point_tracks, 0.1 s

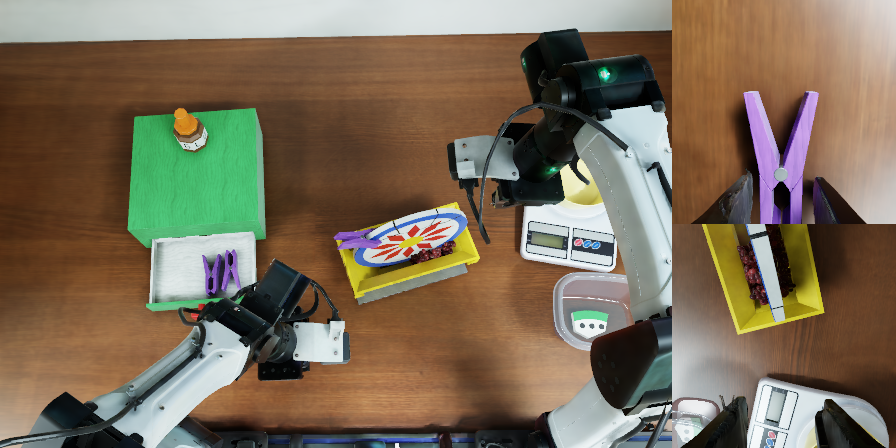R 222 -43 750, -15 33 93, -3 -94 33, 30. L -53 197 875, 31 32 89, 3 94 -35, 32. Camera 906, -1 -35 -94
0: (546.9, 151.1, 0.638)
1: (504.1, 208.9, 0.742)
2: (499.3, 174.6, 0.758)
10: (269.9, 339.9, 0.767)
11: (302.0, 367.5, 0.865)
12: (301.6, 333.7, 0.884)

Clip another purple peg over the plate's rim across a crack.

0: (547.0, 151.3, 0.638)
1: (504.2, 209.0, 0.742)
2: (499.5, 174.6, 0.758)
10: (270.7, 341.8, 0.768)
11: (302.4, 375.4, 0.863)
12: (302.3, 331.3, 0.887)
